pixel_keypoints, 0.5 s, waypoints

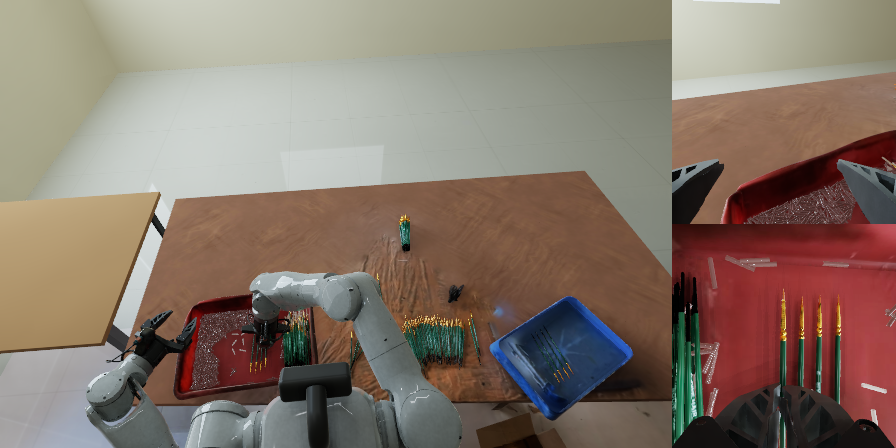R -231 401 1130, -12 82 56, -99 -4 -15, 4. L -458 277 1009, 29 -52 80, 96 21 -21, 79. Camera 1152, -3 -65 -76

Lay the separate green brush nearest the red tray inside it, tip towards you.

R432649514438684513426684512
